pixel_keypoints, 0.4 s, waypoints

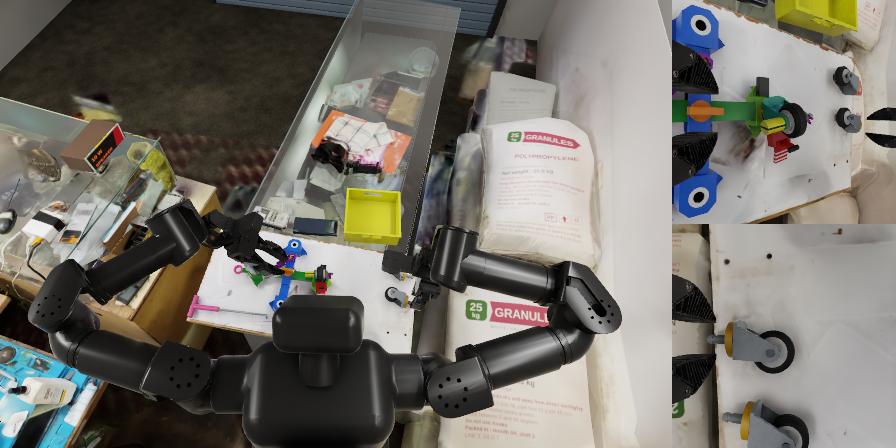R 223 210 1108, -7 53 85, 23 -82 53, 27. L -154 115 1112, 68 48 56, -14 83 -54, 34. Camera 1091, 3 -55 -84

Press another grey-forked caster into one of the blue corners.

R587594530575627530576609525 L411532500443576498447546502
